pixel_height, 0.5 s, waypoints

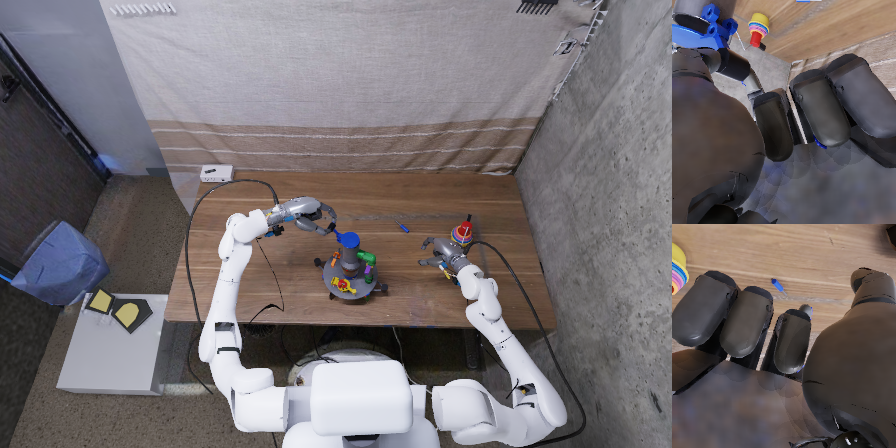R 292 1218 639, -45 88 14, -38 -4 -93, 46, tips -53 -137 234, -53 -192 234, -22 -142 136, 2 -144 130, 17 -149 127. L -32 1035 647, 60 76 -25, 38 0 92, 19, tips -70 156 213, -70 186 215, -40 150 120, -16 154 117, 1 158 112. Camera 1402, -1 84 54, 100 2 0

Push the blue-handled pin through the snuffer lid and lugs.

R414233071510551506491t502496499i502505499r500500500 L331227367500500500481l500500500
